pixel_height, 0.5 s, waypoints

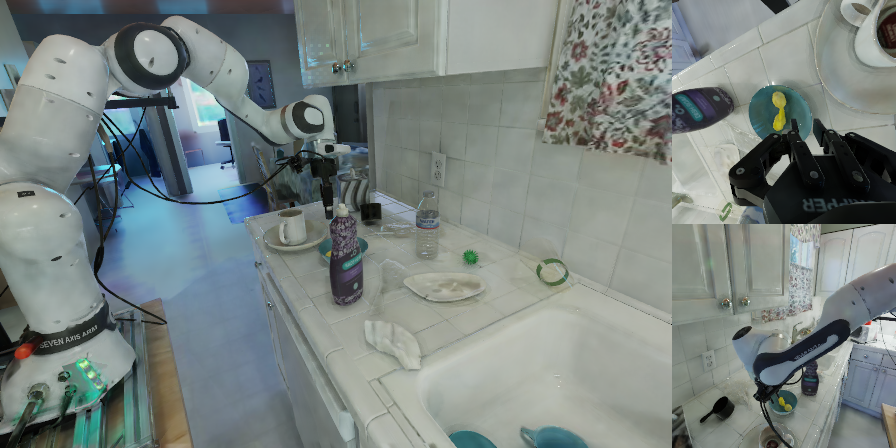R -49 357 917, 4 93 -35, -11 36 93, 28. Camera 476, -3 39 92, 100 8 0

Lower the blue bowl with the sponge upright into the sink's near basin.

R338223083486503499501
